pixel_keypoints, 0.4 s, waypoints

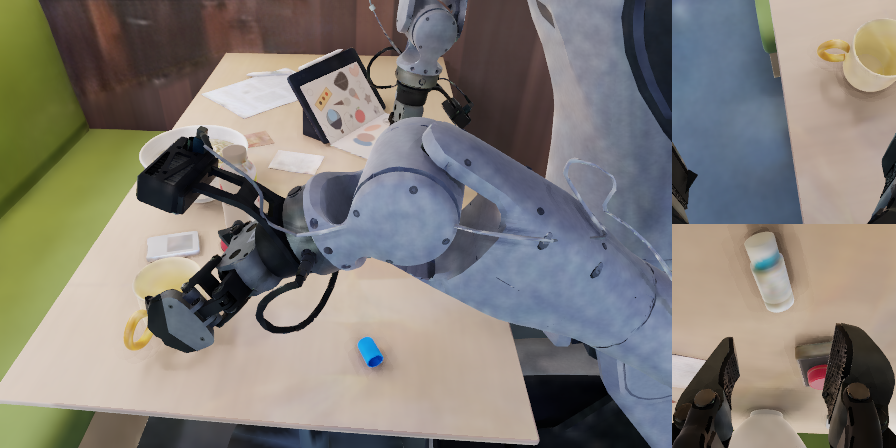R 119 -135 1017, -15 81 57, 13 59 -80, 55. L -141 57 507, -80 34 49, 24 -58 78, 121. Camera 591, 0 -80 -60

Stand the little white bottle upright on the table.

R581313507559387501572413508
